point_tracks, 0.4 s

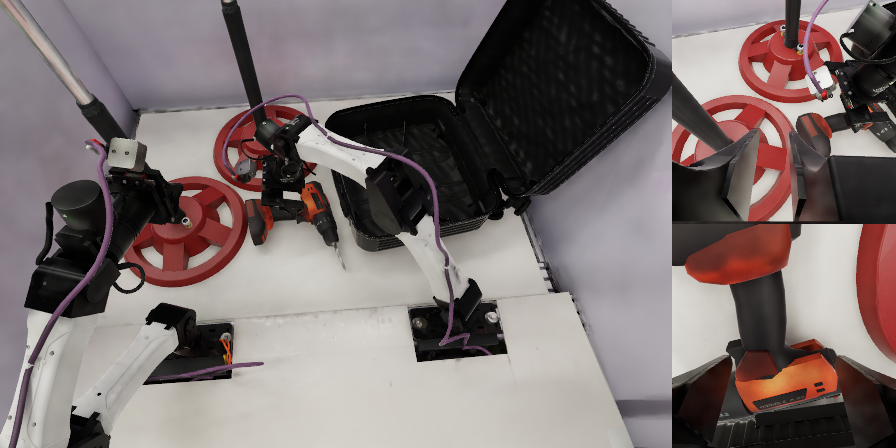R -116 -72 950, -32 44 84, -7 -89 45, 89. L -306 -72 676, 16 -72 68, 99 13 -9, 26. Camera 870, -2 -49 -87
0: (302.4, 169.9, 0.850)
1: (291.7, 214.9, 0.926)
2: (290.8, 178.6, 0.975)
10: (134.9, 232.9, 0.595)
11: (181.4, 186.5, 0.674)
12: (157.8, 183.4, 0.678)

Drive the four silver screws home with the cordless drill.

0: (303.0, 171.4, 0.846)
1: (293.4, 218.3, 0.918)
2: (291.5, 182.4, 0.971)
10: (133.1, 232.0, 0.590)
11: (180.7, 184.6, 0.666)
12: (157.4, 181.2, 0.671)
